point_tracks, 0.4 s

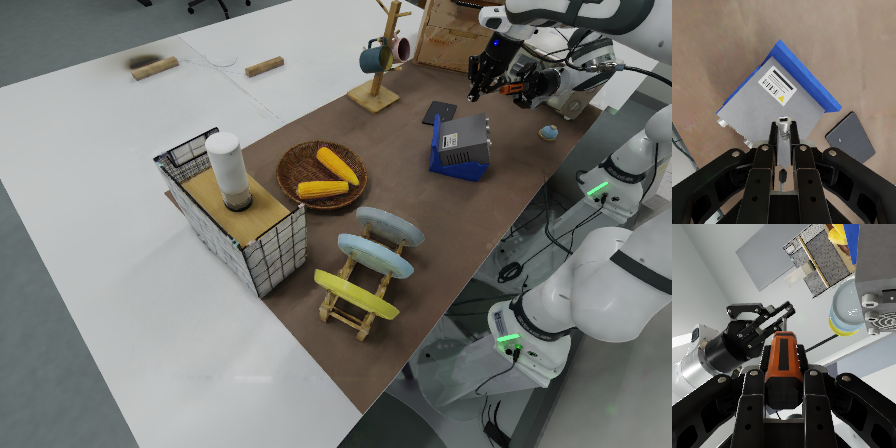R 535 -412 925, -89 27 -37, 12 92 38, 25. L 393 -365 864, -17 57 81, -51 -75 42, 13. Camera 743, 8 -55 -83
0: (537.1, 84.7, 0.970)
1: (512.5, 80.5, 0.917)
2: (511.0, 96.5, 0.934)
10: (499.6, 52.6, 0.768)
11: (470.1, 92.4, 0.871)
12: (478.3, 99.2, 0.857)

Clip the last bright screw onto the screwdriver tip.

0: (537.1, 84.6, 0.970)
1: (512.2, 84.8, 0.921)
2: (511.5, 92.1, 0.929)
10: (501.4, 48.2, 0.764)
11: (472.9, 90.4, 0.863)
12: (478.6, 94.1, 0.856)
